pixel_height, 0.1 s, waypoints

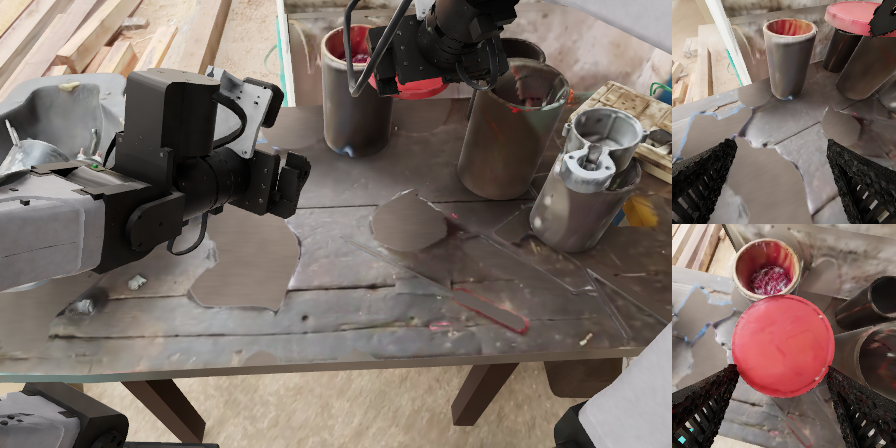R 93 337 479, -12 84 53, 97 0 23, 92. L -85 402 414, 36 54 76, 90 0 -43, 94. Camera 548, -1 79 62, 100 1 0

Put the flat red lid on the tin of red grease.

R420079210499500500496 L270156151502500499501
